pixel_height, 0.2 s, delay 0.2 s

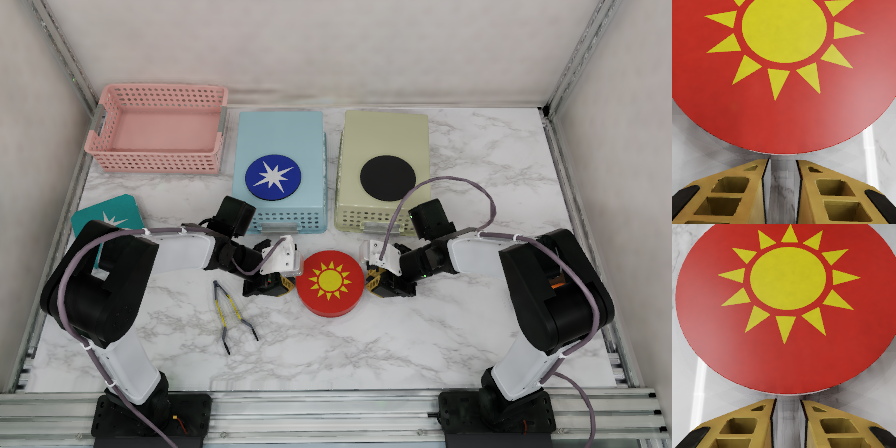R 84 934 418, -71 71 0, 2 2 100, 13. L -79 940 420, 69 72 -2, 0 -2 -100, 13. Camera 969, 1 86 51, 100 -1 0

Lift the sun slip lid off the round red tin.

R367273085501495506499 L294275082499507493499
